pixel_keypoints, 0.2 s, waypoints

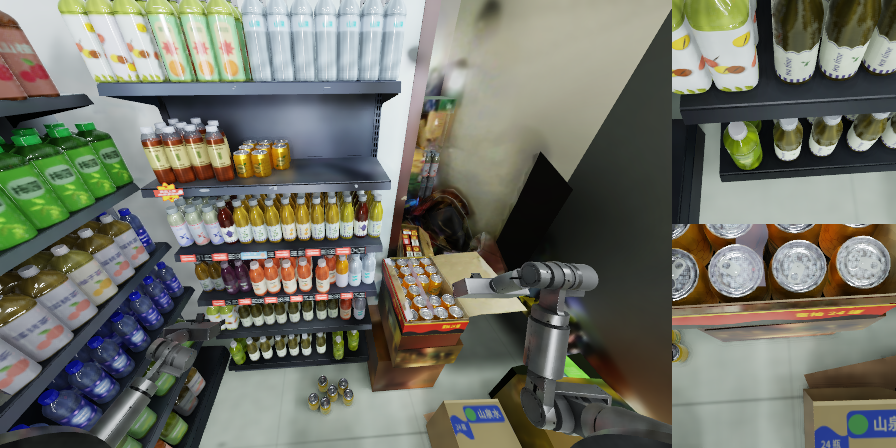R 442 241 775, 1 43 90, 100 0 -1, 64. L -534 420 975, 0 16 99, 100 -1 0, 96. Base. Camera 344, -1 -83 -56

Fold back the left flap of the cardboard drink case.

R650597500618606500640606500 B519498509
